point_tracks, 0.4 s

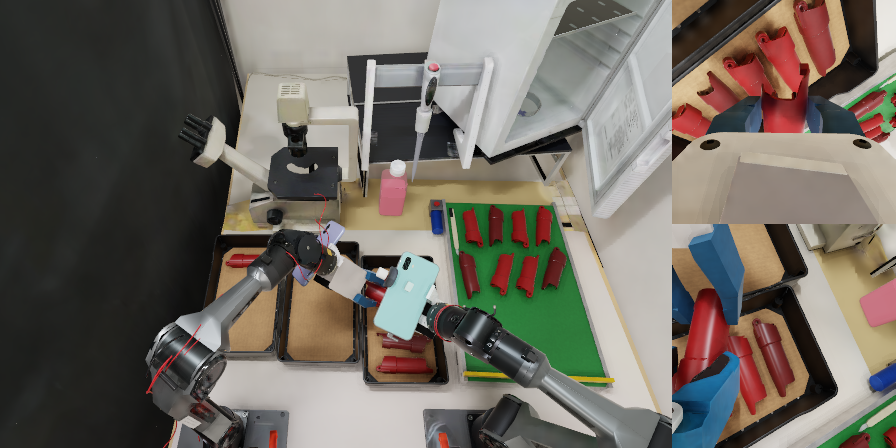R 142 181 914, -32 -3 95, 45 -88 12, 35. L 91 159 940, 55 35 76, 43 -90 10, 33. Camera 1007, -2 -56 -83
0: (427.1, 317.6, 0.800)
1: (393.5, 315.6, 0.910)
2: (404.0, 293.4, 0.917)
10: (348.0, 279.9, 0.848)
11: (379.9, 282.1, 0.942)
12: (370.4, 302.9, 0.937)

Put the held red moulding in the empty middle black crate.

0: (427.2, 317.5, 0.800)
1: (392.3, 318.3, 0.909)
2: (405.4, 290.5, 0.918)
10: (348.1, 279.5, 0.847)
11: (379.5, 283.1, 0.941)
12: (371.2, 301.3, 0.936)
